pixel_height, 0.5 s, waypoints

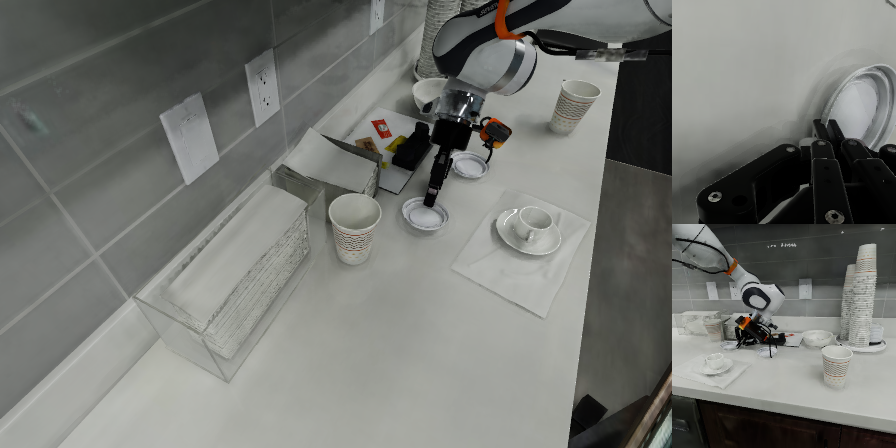R 203 561 576, -27 76 -59, -31 -65 -70, 3. Camera 576, 0 74 67, 100 -1 0

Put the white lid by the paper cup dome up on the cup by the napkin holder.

R442169109525499489497
